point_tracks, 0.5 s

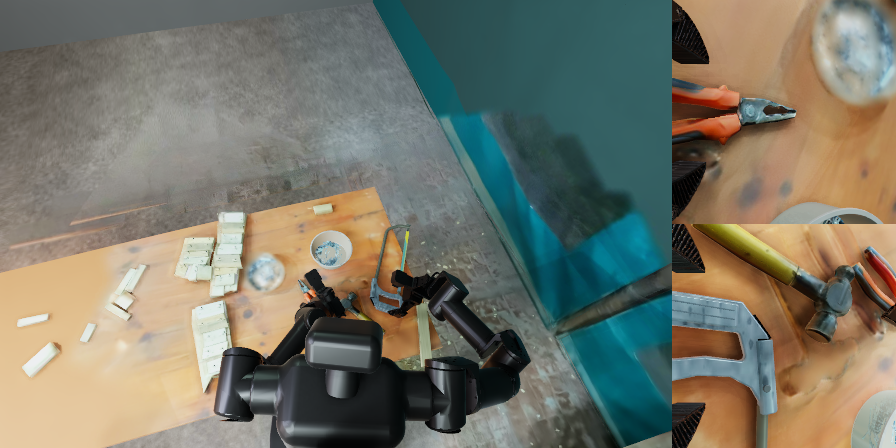R 214 298 1503, -50 36 79, 23 -82 52, 105. L -88 297 1520, -32 11 94, 80 -49 33, 85. Camera 1473, 2 -53 -85
0: (410.6, 293.4, 1.408)
1: (388.1, 315.0, 1.470)
2: (393.0, 285.5, 1.535)
10: (322.3, 301.1, 1.407)
11: (324.5, 291.5, 1.538)
12: (302.7, 306.2, 1.503)

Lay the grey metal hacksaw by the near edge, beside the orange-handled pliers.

0: (407.0, 295.9, 1.429)
1: (384.9, 317.2, 1.491)
2: (389.9, 287.9, 1.556)
10: (305.0, 295.0, 1.336)
11: (309.9, 284.7, 1.466)
12: (285.5, 298.5, 1.434)
